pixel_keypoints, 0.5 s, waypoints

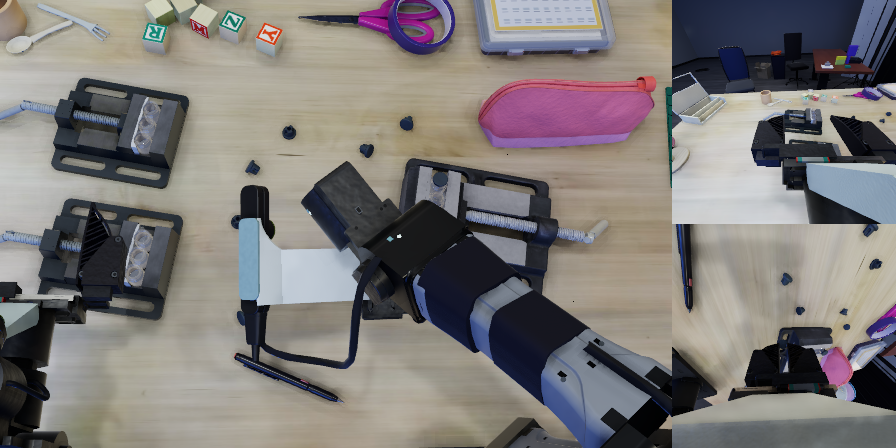R 63 55 826, 6 8 100, -4 -100 8, 15. L -295 -14 703, -1 -93 38, 99 4 12, 97. Camera 859, 7 -33 -94

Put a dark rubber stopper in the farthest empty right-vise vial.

R593536473559539477568504474 L188654500266482500148475500
